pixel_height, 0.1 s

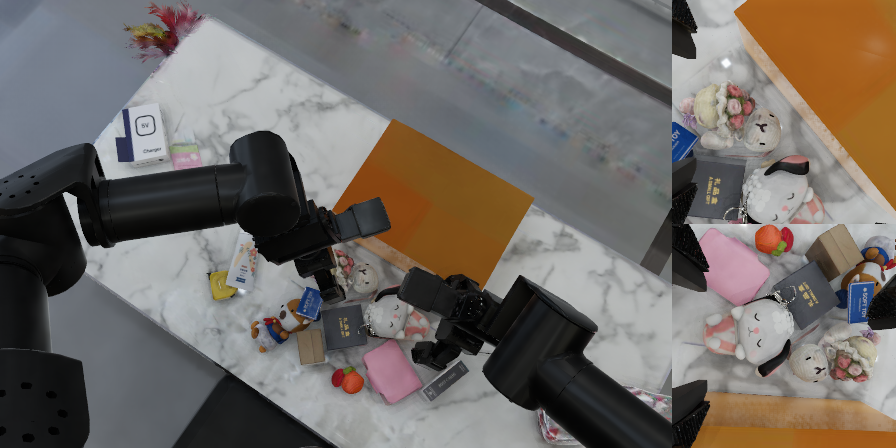R 150 1010 129, -28 95 13, 42 0 91, 77. L -11 1008 232, 20 98 6, 30 0 -95, 82. Camera 1122, 0 96 28, 100 0 0

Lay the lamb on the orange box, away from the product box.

R424326074499495500488 L330261113500500500500
